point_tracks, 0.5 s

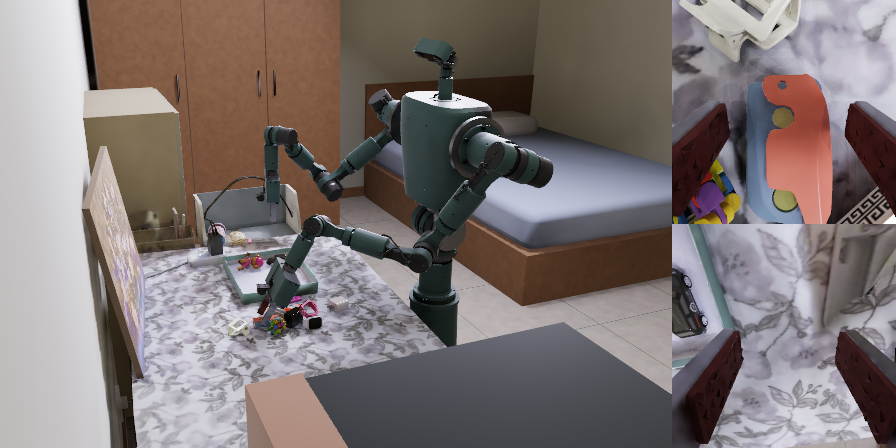R -212 -30 2235, 0 94 35, -13 -35 93, 43. L -195 245 1779, -48 86 17, -25 -32 91, 52. Camera 872, 0 -94 -34
0: (272.1, 181.0, 2.193)
1: (273.6, 218.2, 2.205)
2: (272.7, 212.0, 2.264)
10: (284.5, 277.5, 1.758)
11: (261.6, 309.3, 1.812)
12: (265.6, 321.3, 1.746)

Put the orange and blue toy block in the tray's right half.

0: (272.1, 180.9, 2.193)
1: (273.5, 218.2, 2.205)
2: (272.7, 212.0, 2.264)
10: (282.6, 283.2, 1.764)
11: (260.6, 316.9, 1.806)
12: (263.0, 324.5, 1.764)
